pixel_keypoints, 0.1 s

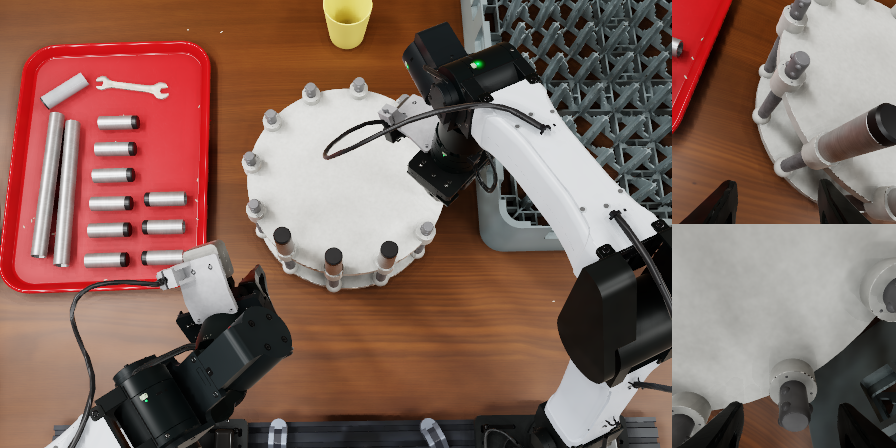R 145 -57 830, 4 31 95, 69 -70 20, 47. L -113 68 773, 7 -55 83, 92 -28 -26, 40. Camera 915, 0 -30 -95

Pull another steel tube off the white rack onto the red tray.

R605356488570442490610392491 L392703502436577491386586488
